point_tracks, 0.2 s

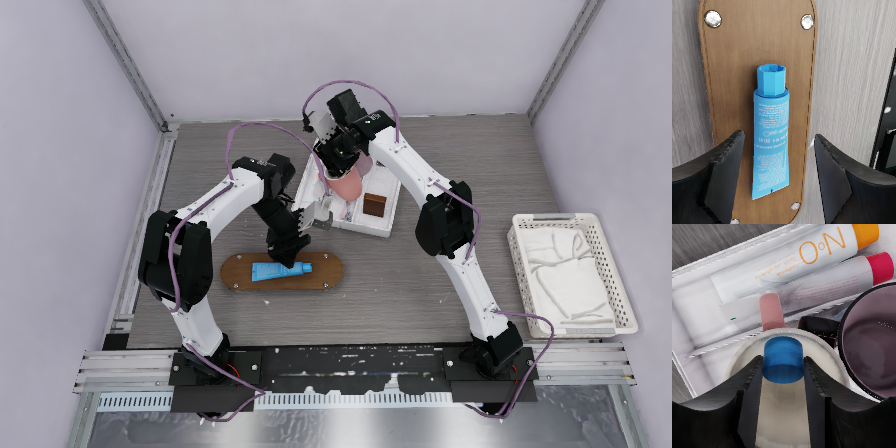R -4 -145 1061, -45 12 88, 56 -73 39, 27. L -102 75 957, 48 66 58, 1 66 -75, 52. Camera 960, -3 -50 -87
0: (357.3, 155.9, 0.955)
1: (329.2, 174.6, 1.051)
2: (339.4, 162.3, 1.070)
10: (263.1, 222.0, 0.887)
11: (291.5, 266.9, 0.930)
12: (293.8, 245.0, 0.984)

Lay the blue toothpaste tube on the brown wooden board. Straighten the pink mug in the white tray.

0: (360.6, 157.0, 0.950)
1: (335.6, 173.8, 1.052)
2: (339.9, 168.6, 1.060)
10: (249.6, 217.9, 0.854)
11: (278.8, 264.8, 0.899)
12: (281.9, 241.8, 0.952)
